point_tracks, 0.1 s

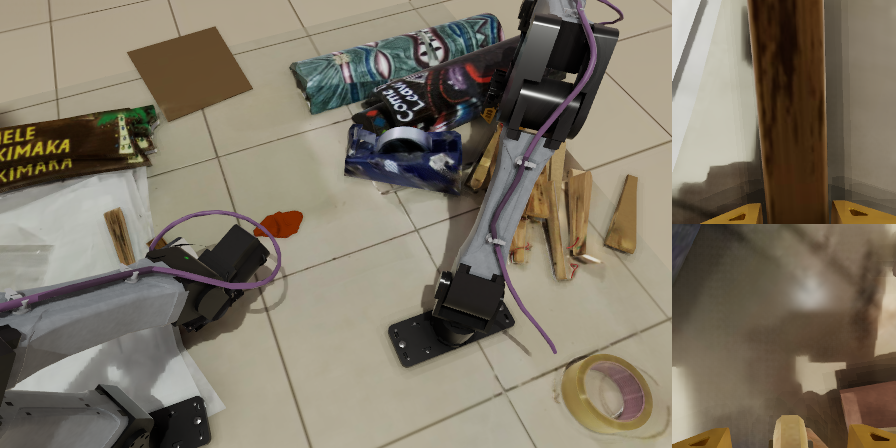R 336 -208 868, 0 53 85, 89 38 -23, 36. L -225 122 719, -33 14 93, 74 -57 35, 20. Camera 697, -1 -50 -86
0: (525.0, 71.3, 0.766)
1: (489.0, 116.2, 0.875)
2: (516.4, 125.3, 0.862)
10: (205.0, 298.8, 0.607)
11: (211.5, 289.5, 0.726)
12: (191.1, 304.6, 0.712)

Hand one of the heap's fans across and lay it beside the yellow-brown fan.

0: (523.7, 75.0, 0.765)
1: (496.3, 123.5, 0.867)
2: (506.1, 126.7, 0.863)
10: (205.0, 298.8, 0.607)
11: (206.5, 293.2, 0.723)
12: (196.3, 300.8, 0.716)
